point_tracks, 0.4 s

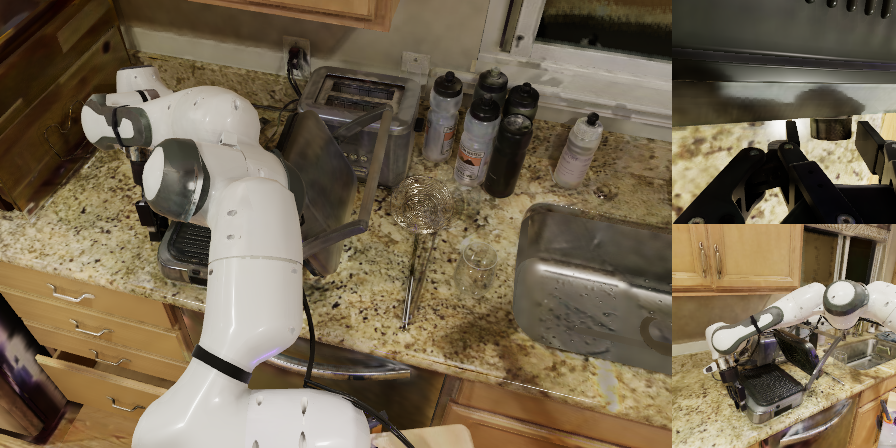R -378 16 1291, 1 92 40, -10 40 -91, 47. Camera 1046, 0 -64 -77
0: (151.9, 178.3, 1.243)
1: (165.1, 225.0, 1.321)
2: (153.7, 237.8, 1.260)

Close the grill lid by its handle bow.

0: (155.2, 146.1, 1.182)
1: (171.4, 194.8, 1.266)
2: (153.5, 208.0, 1.210)
